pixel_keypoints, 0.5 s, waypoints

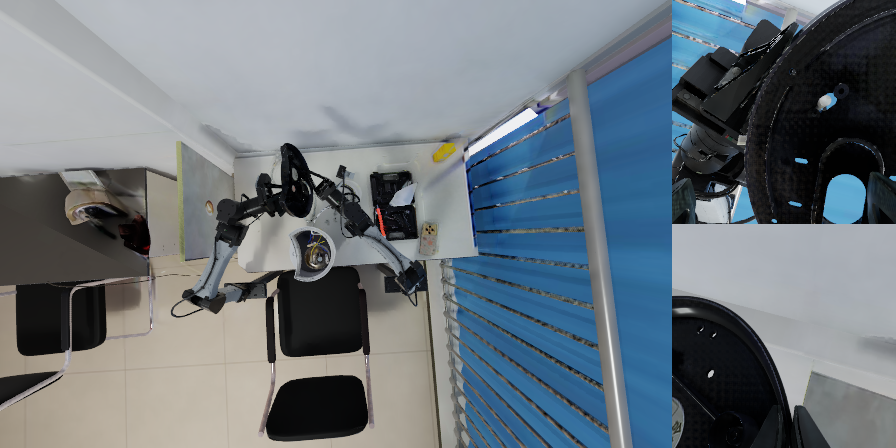R -84 -165 787, -71 -67 -20, -3 -25 97, 6. L -152 -95 777, 95 -32 -1, -14 -38 -91, 76. Camera 1207, -1 -5 -100

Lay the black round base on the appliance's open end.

R502488424474451453475449440 L418474507447442507457468515
